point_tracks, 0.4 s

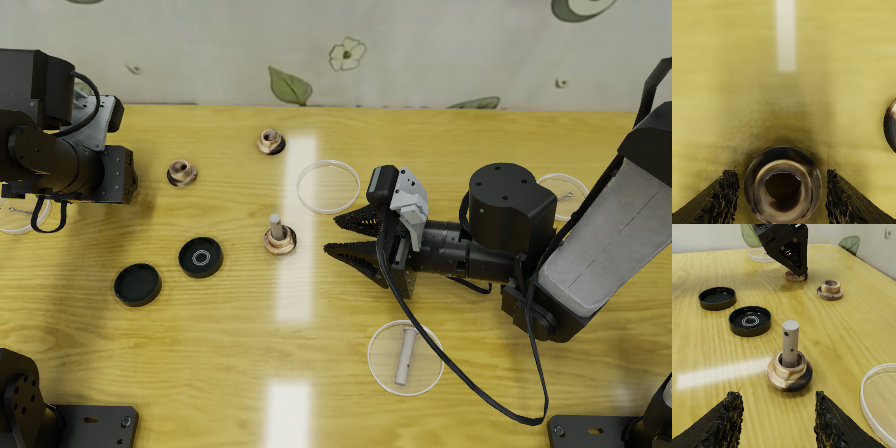R 5 14 576, -93 -10 35, 28 -80 52, 37. L -292 -55 675, 2 5 100, 100 3 -2, 46. Camera 564, 0 -54 -84
0: (447.4, 248.8, 0.535)
1: (333.0, 257.4, 0.561)
2: (347.0, 216.2, 0.591)
10: (65.2, 168.4, 0.555)
11: (139.8, 183.3, 0.674)
12: (90.6, 181.7, 0.676)

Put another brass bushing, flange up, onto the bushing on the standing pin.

0: (431.2, 223.6, 0.521)
1: (311.1, 224.8, 0.540)
2: (337.1, 192.9, 0.593)
10: (65.2, 168.4, 0.555)
11: (122.7, 182.7, 0.675)
12: (107.7, 182.2, 0.675)
